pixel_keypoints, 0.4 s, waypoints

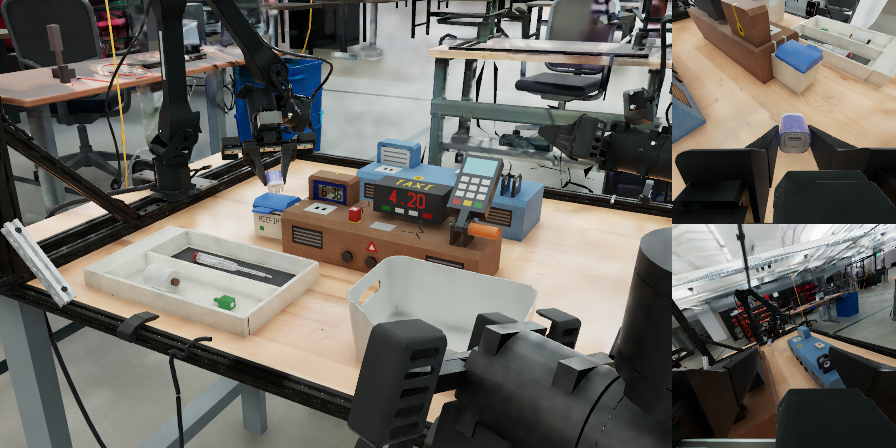R 321 -123 890, -67 -28 69, 71 4 71, 80. L -116 -84 1175, 19 89 -42, -97 10 -23, 30. Camera 426, -1 -92 -38

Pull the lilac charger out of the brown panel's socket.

R808397500 L429370506434447508444446503
